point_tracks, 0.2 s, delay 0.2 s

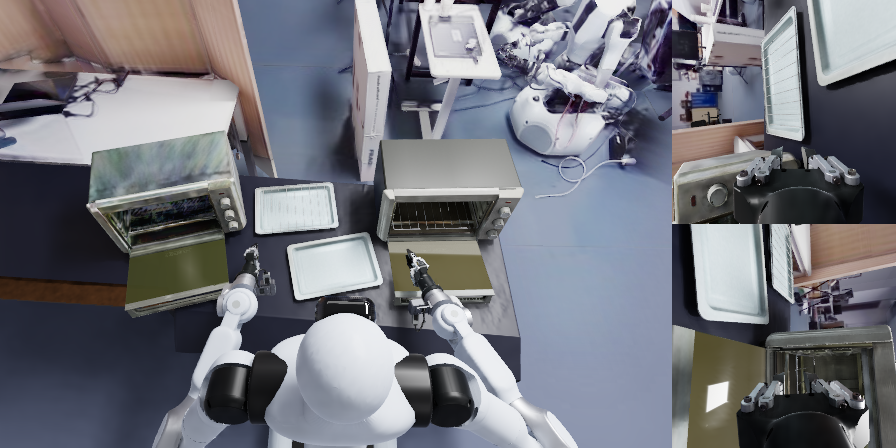R 244 102 1343, -27 -61 74, 0 -77 -64, 27. L -270 82 1345, -2 -48 88, -1 88 48, 27. Camera 1312, 2 -53 -85
0: (423.4, 279.4, 1.254)
1: (407.3, 259.0, 1.358)
2: (408.8, 249.0, 1.328)
10: (250.3, 268.6, 1.239)
11: (256.9, 254.1, 1.356)
12: (255.7, 242.3, 1.334)

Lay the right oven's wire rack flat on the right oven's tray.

0: (448.9, 268.6, 1.309)
1: (434.8, 244.8, 1.404)
2: (437.6, 236.4, 1.369)
10: (250.3, 268.6, 1.239)
11: (256.9, 254.2, 1.356)
12: (255.7, 242.3, 1.334)
